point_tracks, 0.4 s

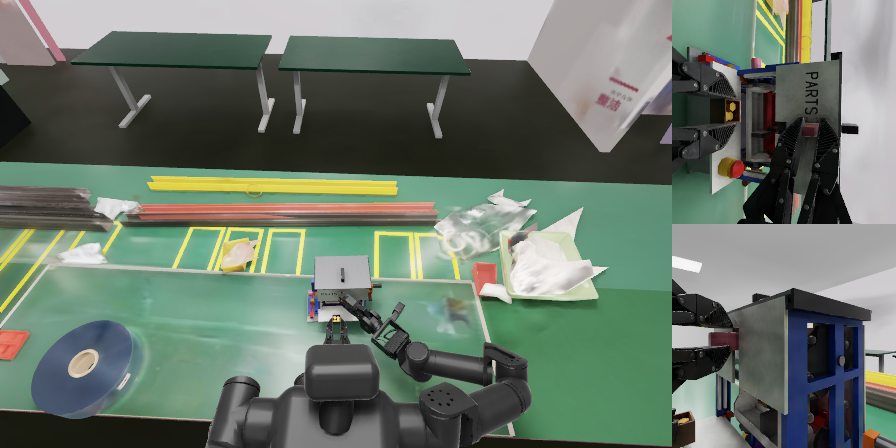R 25 278 1171, -73 -53 43, -1 64 77, 22. L 2 377 1207, -2 -58 81, 100 -2 1, 32. Camera 1324, 1 -64 -77
0: (367.6, 319.9, 1.119)
1: (342.8, 296.0, 1.155)
2: (342.5, 301.2, 1.187)
10: (337.1, 350.6, 1.109)
11: (343.2, 322.1, 1.207)
12: (329.8, 322.4, 1.207)

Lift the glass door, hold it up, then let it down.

0: (367.6, 319.8, 1.118)
1: (342.7, 296.8, 1.159)
2: (342.5, 300.4, 1.181)
10: (337.4, 344.2, 1.122)
11: (341.4, 316.4, 1.220)
12: (331.5, 316.7, 1.219)
